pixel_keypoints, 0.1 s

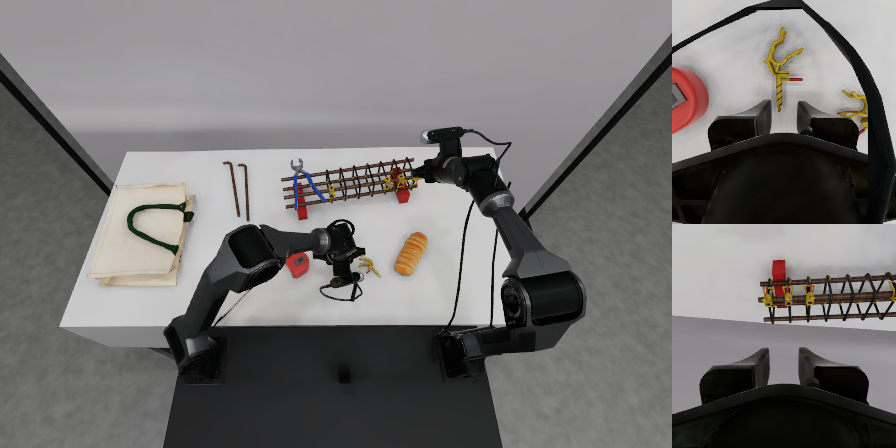R 237 -135 871, -9 -15 99, -99 11 -7, 24. L 7 100 1034, -3 26 97, 100 -7 5, 23. Camera 1003, 1 -51 -86

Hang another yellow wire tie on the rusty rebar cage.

R615419500605418500585420500 L506539500517545503491557497
